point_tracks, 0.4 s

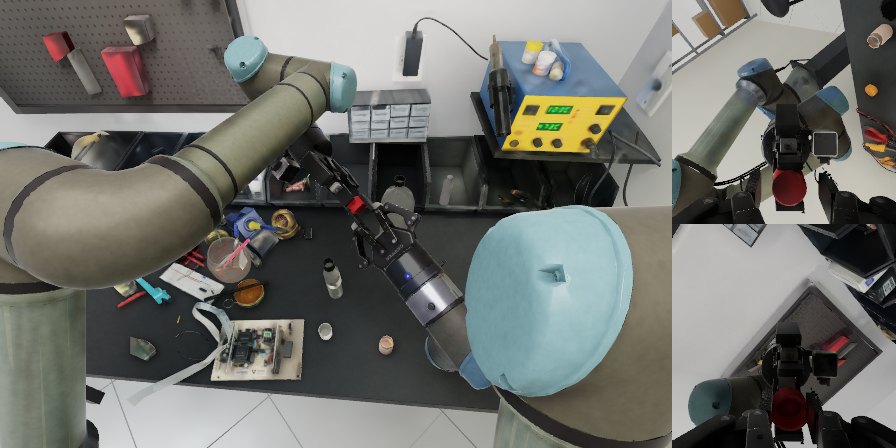R 41 -29 591, -57 -73 37, -67 67 31, 30. L 30 -41 598, 56 74 -37, 48 7 87, 50. Camera 761, -6 -63 -77
0: (403.7, 261.2, 0.546)
1: (369.5, 197.6, 0.583)
2: (349.7, 217.3, 0.599)
10: (316.2, 155.1, 0.643)
11: (361.6, 202.9, 0.629)
12: (344.1, 197.6, 0.567)

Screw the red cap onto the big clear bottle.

0: (403.8, 261.1, 0.546)
1: (363.5, 203.5, 0.588)
2: (355.5, 211.5, 0.594)
10: (318.5, 157.8, 0.640)
11: (359.3, 204.3, 0.607)
12: (352.3, 202.2, 0.583)
